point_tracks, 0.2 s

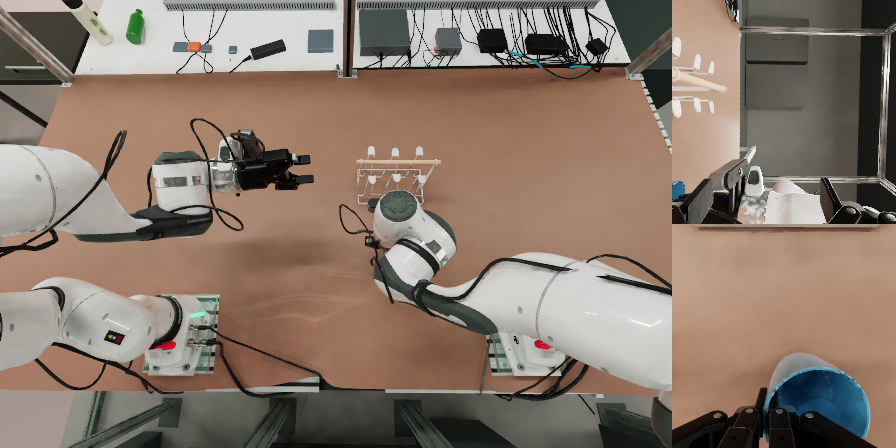R 153 72 871, 11 30 95, 99 3 -12, 6. L -57 -132 695, 100 -7 1, -2 -33 -94, 88. Camera 937, -2 -32 -95
0: (389.1, 237.8, 0.757)
1: (381.9, 247.6, 0.872)
2: (390.7, 248.0, 0.869)
10: (263.2, 173.4, 0.694)
11: (310.2, 157.6, 0.645)
12: (314.4, 180.2, 0.746)

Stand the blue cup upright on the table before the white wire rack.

0: (386.4, 237.2, 0.755)
1: (378.8, 247.2, 0.870)
2: (387.0, 247.1, 0.868)
10: (263.2, 173.3, 0.695)
11: (310.3, 157.5, 0.645)
12: (314.5, 180.2, 0.747)
